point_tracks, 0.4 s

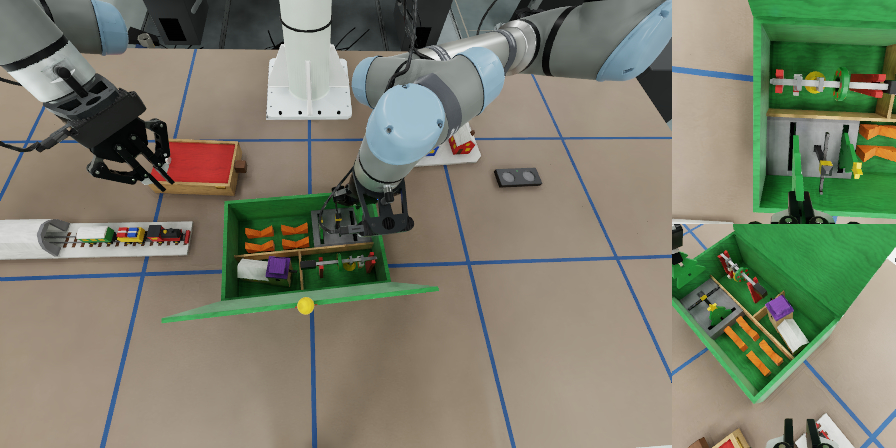R -305 -76 519, 23 58 78, -61 71 -35, 15. L 50 -44 614, -8 22 97, -99 13 -11, 6. Camera 707, 5 -42 -91
0: (105.0, 122.8, 0.425)
1: (170.3, 174.4, 0.525)
2: (154.0, 187.5, 0.512)
10: (371.7, 182.3, 0.498)
11: (354.0, 203.6, 0.613)
12: (366.3, 202.1, 0.616)

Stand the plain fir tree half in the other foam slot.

0: (104.8, 122.8, 0.425)
1: (170.3, 174.3, 0.525)
2: (153.8, 187.7, 0.512)
10: (369.4, 188.7, 0.521)
11: (354.5, 207.7, 0.636)
12: (363.6, 206.8, 0.638)
